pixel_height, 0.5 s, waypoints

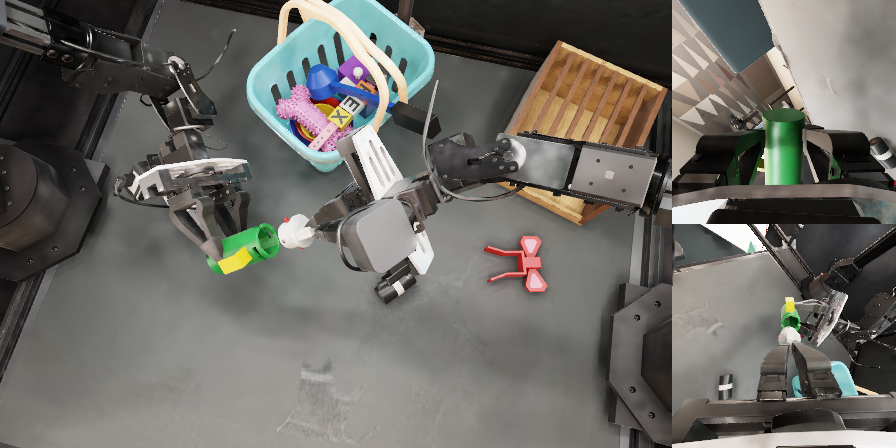R -29 504 148, -80 58 -11, -46 -48 75, 9. L -130 562 136, 33 28 -90, 47 78 41, 38. Camera 700, -1 96 29, 100 1 0

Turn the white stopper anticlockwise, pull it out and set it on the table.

R309225204501498502491 L230251137501500499462
